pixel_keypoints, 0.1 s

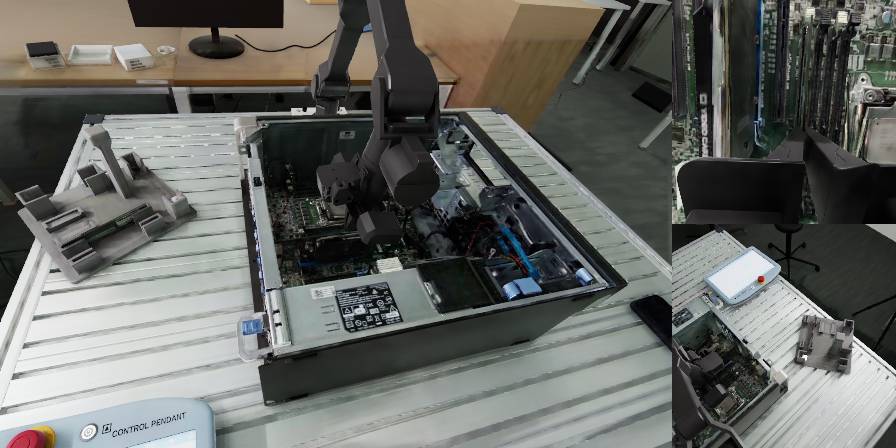R 24 3 565, -30 68 67, -26 -73 63, 0. Camera 483, 13 -66 -74

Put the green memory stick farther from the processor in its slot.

R540423510515509509511496509
